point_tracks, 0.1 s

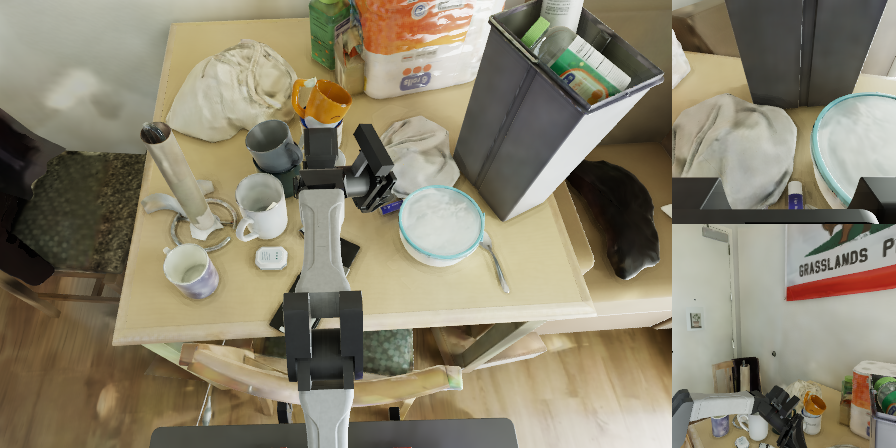R 102 -65 859, 84 -12 53, 38 83 -41, 32. Camera 788, 0 -48 -88
0: (336.7, 196.5, 0.795)
1: (381.8, 181.1, 0.869)
2: (392.8, 201.9, 0.848)

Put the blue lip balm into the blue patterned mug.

0: (337.3, 197.7, 0.797)
1: (382.0, 182.3, 0.872)
2: (393.6, 203.6, 0.849)
